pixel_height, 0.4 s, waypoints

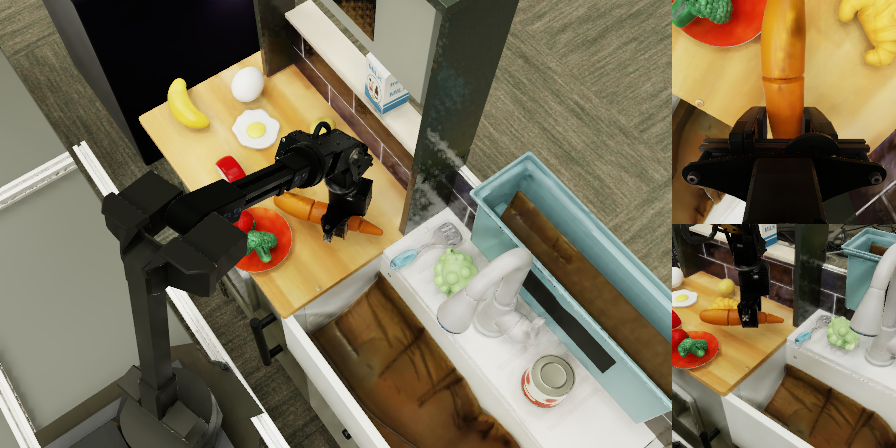R 5 802 424, 1 100 -1, 34 1 94, 28. Camera 993, 0 89 46, 100 0 0

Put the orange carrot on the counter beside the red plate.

R340216175501501500493
